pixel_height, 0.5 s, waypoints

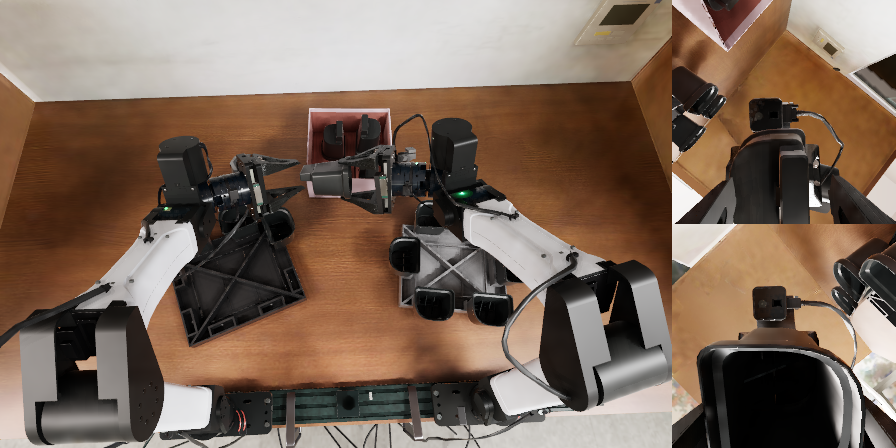R 13 569 312, -97 22 13, 8 76 -64, 62. L -79 575 322, 89 24 38, -7 -77 64, 47. Camera 794, -1 93 37, 100 1 0

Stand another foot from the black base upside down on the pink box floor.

R346180224500500500493 L305174222498504498485
